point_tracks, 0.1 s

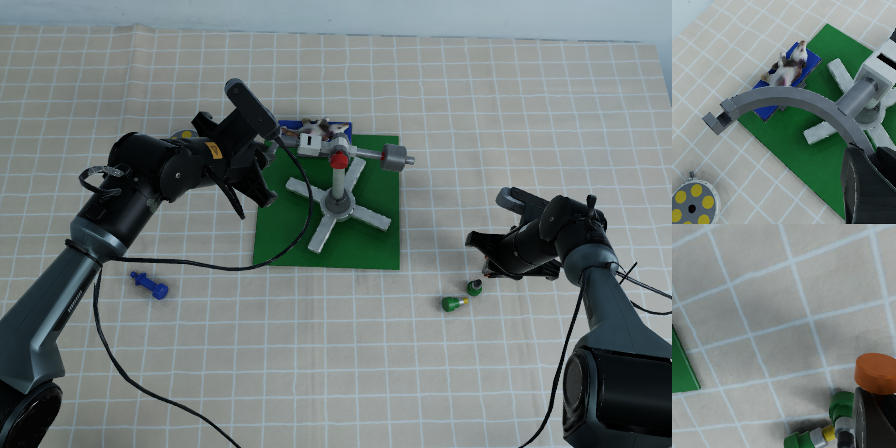R 247 69 933, -22 32 92, 92 37 9, 3. L -99 -92 795, 40 -15 91, 64 76 -16, 10. Camera 927, 0 -40 -92
0: (530.6, 246.1, 0.822)
1: (484.3, 264.7, 0.932)
2: (497.5, 270.1, 0.934)
10: (211.5, 160.2, 0.686)
11: (270.3, 164.2, 0.793)
12: (256.7, 147.9, 0.797)

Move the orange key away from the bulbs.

0: (530.5, 246.0, 0.822)
1: (485.2, 265.0, 0.932)
2: (496.4, 269.6, 0.933)
10: (216.1, 160.1, 0.687)
11: (271.1, 161.3, 0.795)
12: (262.0, 150.5, 0.798)
